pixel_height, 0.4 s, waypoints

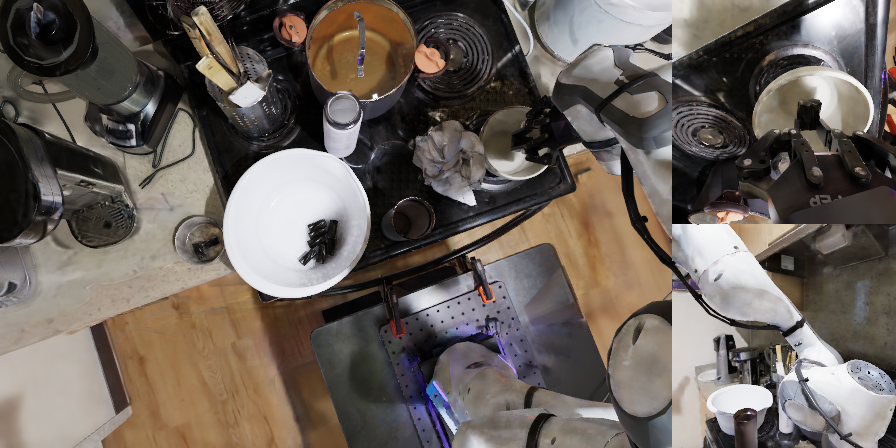R 376 820 225, -31 95 1, -2 1 -100, 27. Camera 916, 0 100 7, 100 0 0

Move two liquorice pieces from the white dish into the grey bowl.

R505146055499500499473
